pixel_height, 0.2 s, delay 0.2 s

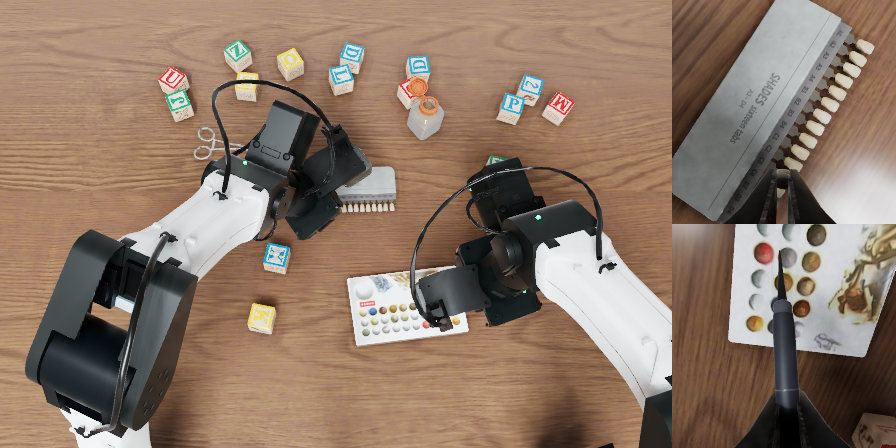R 199 845 226, -7 100 3, -34 -6 94, 8. L 4 864 365, 40 86 30, 56 3 -83, 7. Camera 910, 2 93 35, 100 -2 0

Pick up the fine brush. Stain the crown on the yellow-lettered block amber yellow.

R478294065500500500492 L322210030494500502493
